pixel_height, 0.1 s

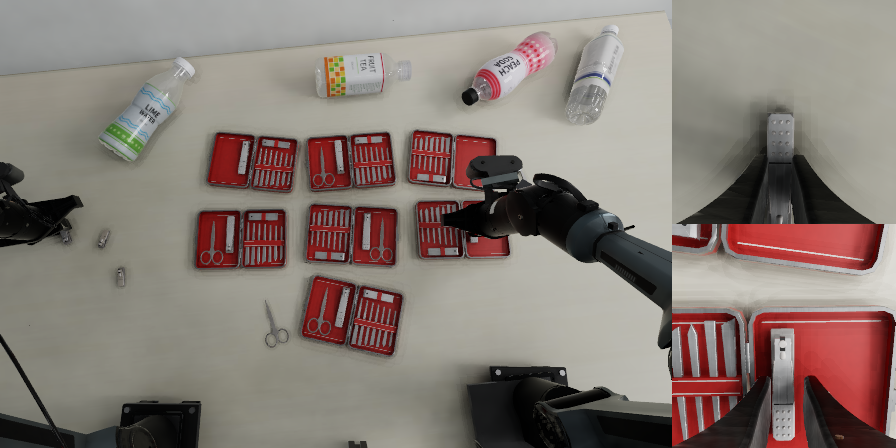R 250 676 170, 0 99 16, 100 -1 1, 19. L -524 689 168, -8 98 16, 88 -1 48, 13. Camera 702, -1 97 24, 100 1 0

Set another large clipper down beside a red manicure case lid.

R481219041500498500499 L067226042499510500487
